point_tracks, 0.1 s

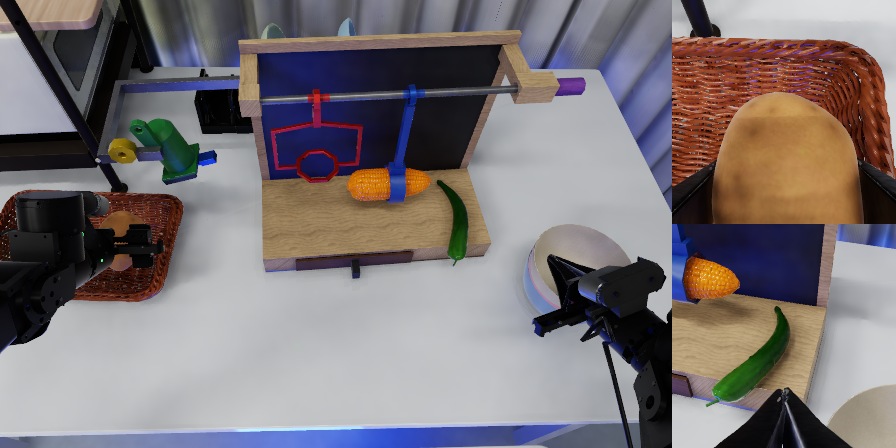R 282 51 592, -33 -55 77, 94 -27 21, 0. L -320 19 682, -4 -21 98, 100 0 4, 61. Camera 699, 3 -55 -84
0: (631.5, 331.3, 0.500)
1: (548.2, 266.0, 0.590)
2: (561.2, 261.5, 0.595)
10: (79.7, 259.8, 0.565)
11: (148.3, 236.8, 0.684)
12: (92.6, 237.0, 0.681)

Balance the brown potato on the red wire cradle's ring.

0: (631.7, 331.7, 0.499)
1: (547.7, 266.0, 0.588)
2: (560.8, 261.3, 0.593)
10: (92.2, 263.6, 0.532)
11: (158.2, 240.8, 0.651)
12: (107.1, 241.3, 0.648)
